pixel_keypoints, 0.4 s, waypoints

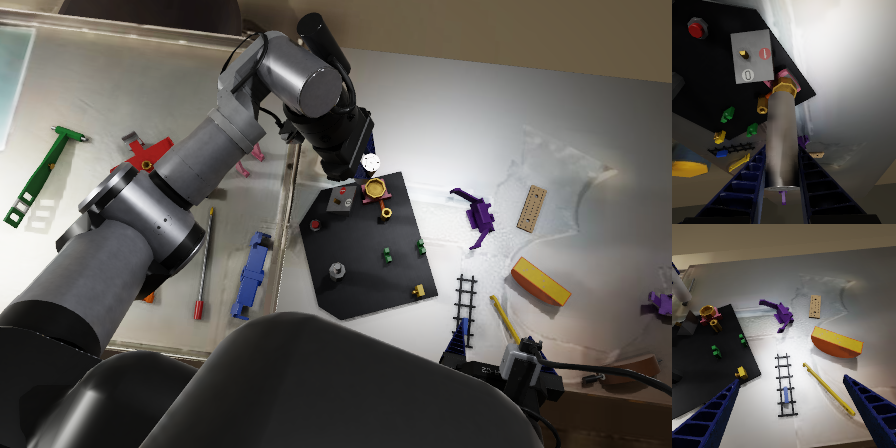R 244 169 769, 17 -64 75, 98 19 -6, 103. L 57 -97 873, 36 33 87, 35 -92 20, 30. Camera 973, 0 -25 -97

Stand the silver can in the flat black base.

L531376532549415528548431533
